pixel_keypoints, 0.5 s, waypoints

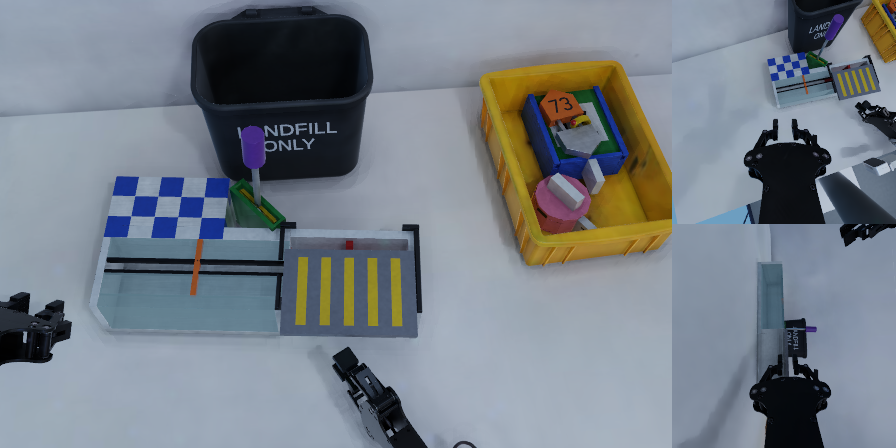R 12 139 699, -56 -71 43, 0 -51 -86, 18. L -243 70 582, 13 -15 98, 98 19 -10, 23. Camera 744, 0 -51 -86

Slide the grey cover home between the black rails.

R589836494513690497513666491 L119704500226639500172621500
